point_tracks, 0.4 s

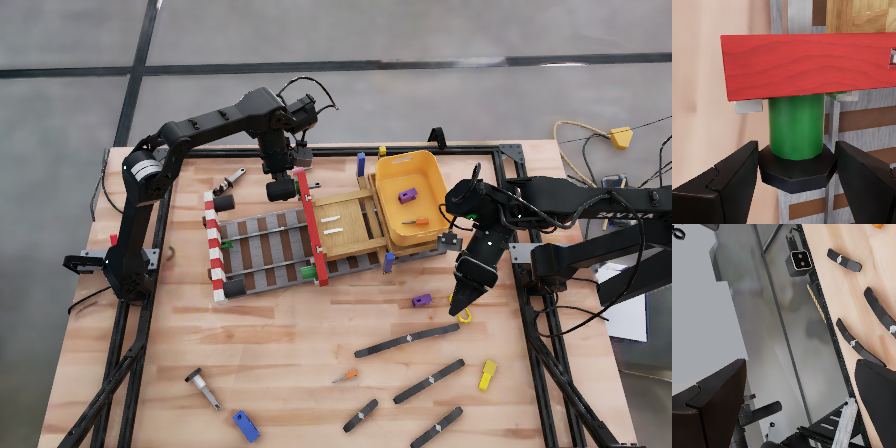R 206 141 773, -43 89 14, 28 -2 96, 57. L -125 -79 1056, 7 63 77, 18 76 -63, 40. Camera 1017, -1 -43 -90
0: (489.2, 244.2, 0.756)
1: (455.5, 310.7, 0.736)
2: (456.4, 302.0, 0.810)
10: (273.5, 151.8, 0.963)
11: (284.1, 199.5, 1.037)
12: (281.4, 181.3, 1.075)

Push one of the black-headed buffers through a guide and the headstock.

0: (489.1, 244.2, 0.756)
1: (455.5, 310.8, 0.735)
2: (456.4, 302.0, 0.810)
10: (274.9, 151.4, 0.963)
11: (284.2, 193.1, 1.050)
12: (283.2, 187.0, 1.062)
